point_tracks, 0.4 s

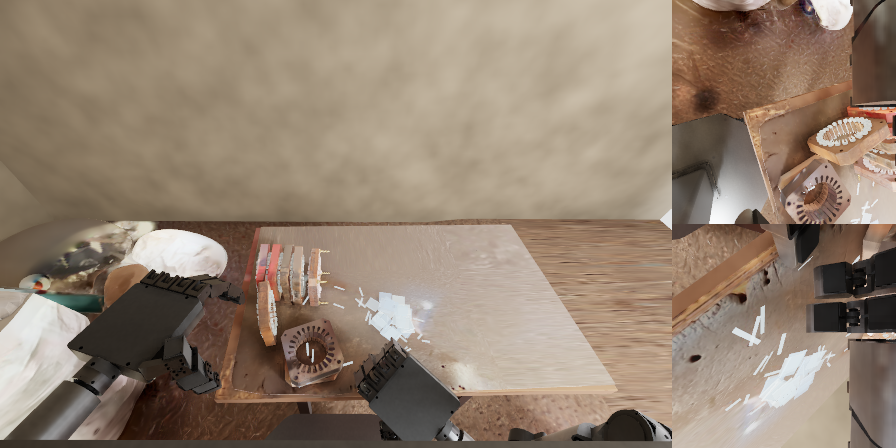R 103 366 676, 2 20 98, 9 97 -21, 22, tips -109 -55 139, -106 -75 137, -83 -92 140, -51 -80 42, -34 -101 43. L -233 227 525, 11 77 63, -41 -54 74, 131, tips -106 20 158, -179 163 137, -155 185 138, -47 84 40, -28 103 41. Base. Camera 757, 1 -72 -70
0: (388.6, 401.8, 0.559)
1: (379.3, 371.8, 0.681)
2: (381.5, 391.4, 0.672)
3: (-0.109, -0.055, 0.139)
4: (-0.106, -0.075, 0.137)
5: (-0.083, -0.092, 0.140)
6: (-0.051, -0.080, 0.042)
7: (-0.034, -0.101, 0.043)
10: (176.2, 311.4, 0.449)
11: (203.6, 317.3, 0.580)
12: (210.3, 390.4, 0.469)
13: (-0.106, 0.020, 0.158)
14: (-0.179, 0.163, 0.137)
15: (-0.155, 0.185, 0.138)
16: (-0.047, 0.084, 0.040)
17: (-0.028, 0.103, 0.041)
base: (0.000, 0.000, 0.000)

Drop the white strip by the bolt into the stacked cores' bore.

0: (388.6, 401.0, 0.561)
1: (379.4, 372.2, 0.682)
2: (381.4, 389.4, 0.675)
4: (-0.105, -0.074, 0.136)
5: (-0.082, -0.091, 0.139)
6: (-0.052, -0.080, 0.042)
10: (176.3, 311.3, 0.449)
11: (203.7, 317.4, 0.580)
12: (210.4, 389.8, 0.470)
15: (-0.155, 0.185, 0.137)
17: (-0.029, 0.104, 0.040)
